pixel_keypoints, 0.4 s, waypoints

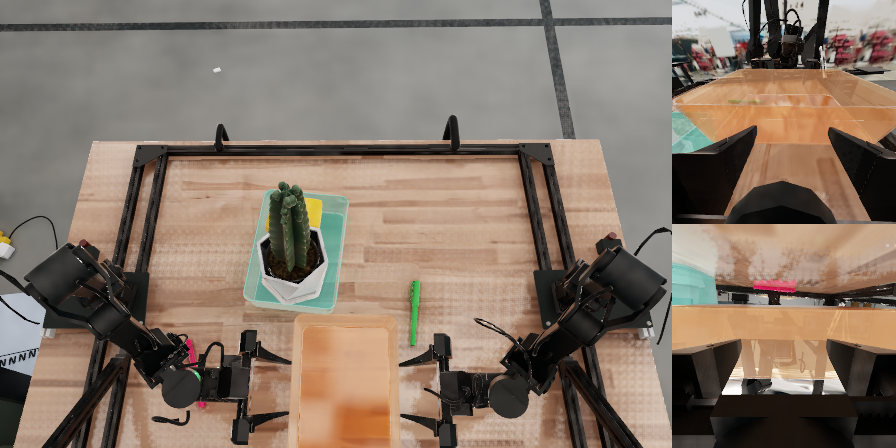R 119 295 885, -96 9 26, -2 93 -37, 79. L -88 291 887, 97 10 20, -2 93 -38, 79. Camera 1010, -2 -45 -90

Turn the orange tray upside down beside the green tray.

R640755449567698420565793455 L377737458449784459450690424
